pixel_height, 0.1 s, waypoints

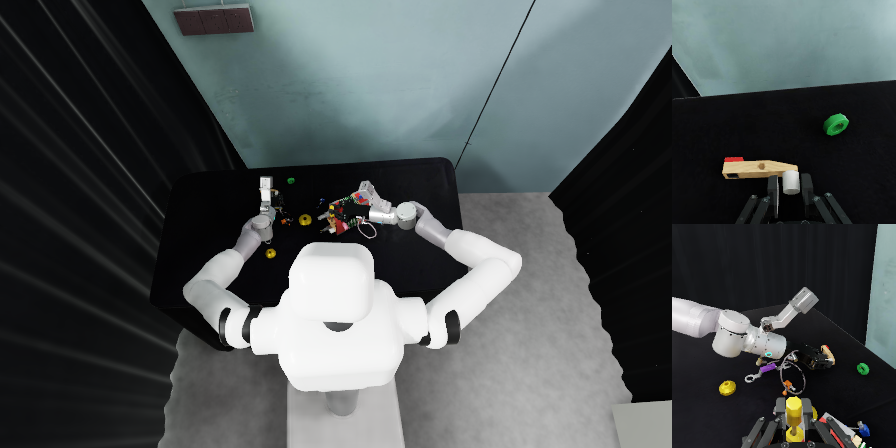R -10 1081 655, -93 26 27, 28 0 96, 14. L -250 1262 830, 4 50 87, 100 -2 -3, 24. Camera 1278, 0 88 48, 100 0 0

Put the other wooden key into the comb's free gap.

R333209197500499500486 L276195015500500501494
